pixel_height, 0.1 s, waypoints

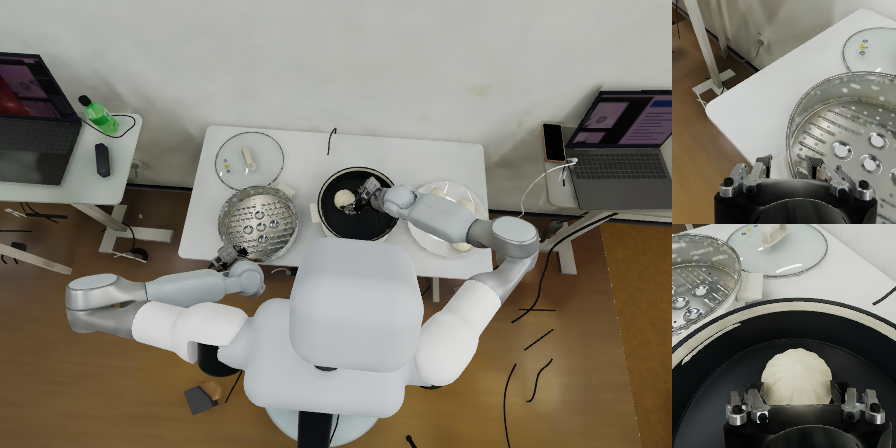R 53 1247 556, -53 77 36, 56 0 83, 68. L -357 1243 359, -41 77 49, 76 0 65, 40. Camera 1359, 1 94 35, 100 -1 0

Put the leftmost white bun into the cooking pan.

R346200112500500500465 L230251115500500501501
